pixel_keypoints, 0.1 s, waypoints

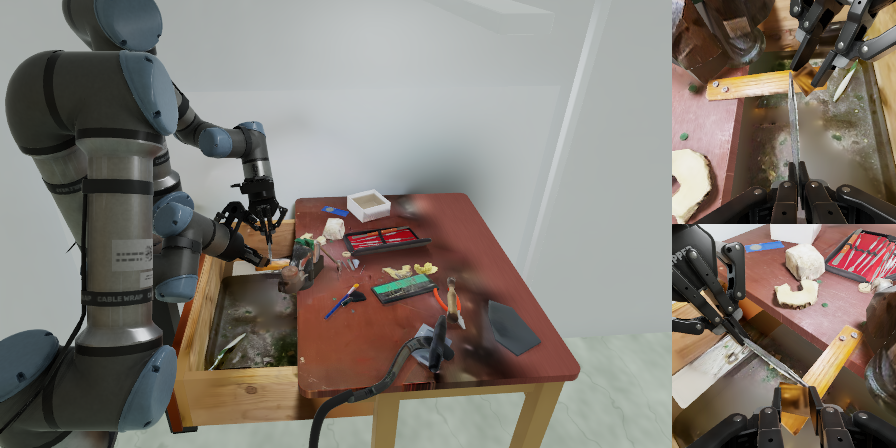R -190 91 1212, 47 32 82, 75 35 -56, 27. L -183 45 1309, 17 99 1, -99 17 -4, 5. Camera 742, 1 -85 -53

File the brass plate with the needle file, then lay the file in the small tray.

R396533500423551494428555506 L427464490430530489436528489
